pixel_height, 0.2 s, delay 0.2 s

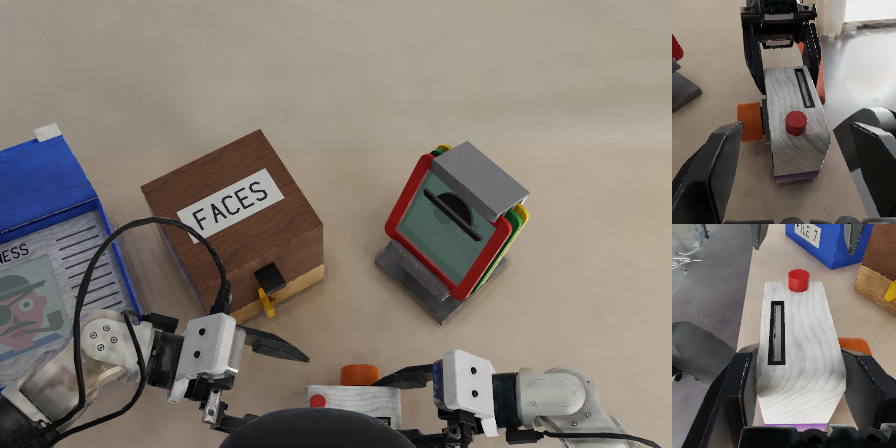R 49 787 200, -94 34 1, 1 0 100, 44. L -36 754 210, 93 34 -14, -15 1 -99, 63. Camera 859, 1 89 45, 100 -1 0

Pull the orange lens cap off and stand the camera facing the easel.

R383409083506498500456 L291389114497498495501
